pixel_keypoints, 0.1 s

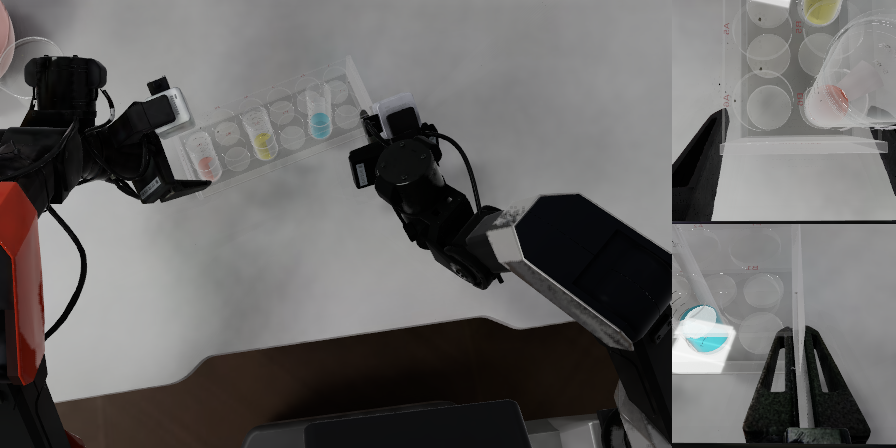R 43 -133 956, -35 -71 62, 92 -37 10, 5. L -176 -84 930, 65 -8 75, 38 89 -24, 79. Camera 937, 0 -26 -97

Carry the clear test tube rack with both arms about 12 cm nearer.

R575431484527337485543329484 L264390484364435488341347484
